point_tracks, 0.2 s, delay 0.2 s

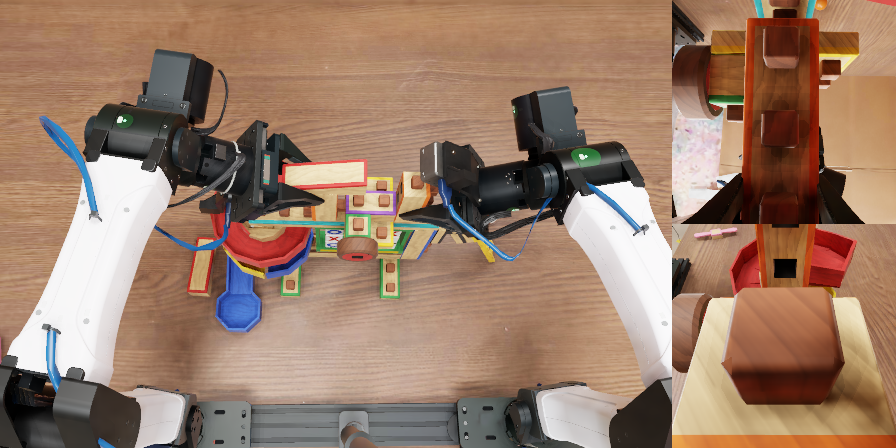R 93 -27 714, -87 13 48, 2 -95 30, 31. L -26 -44 667, 86 17 48, 1 -95 31, 31. Camera 910, 2 -31 -95
0: (505.5, 187.3, 0.656)
1: (409.8, 222.2, 0.706)
2: (409.0, 184.1, 0.722)
10: (216.0, 164.8, 0.609)
11: (314.3, 166.9, 0.675)
12: (313.5, 207.2, 0.659)

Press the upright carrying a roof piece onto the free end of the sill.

0: (505.5, 187.1, 0.656)
1: (409.6, 210.3, 0.711)
2: (409.3, 195.4, 0.717)
10: (221.6, 164.8, 0.609)
11: (319.3, 178.9, 0.670)
12: (319.0, 194.7, 0.664)
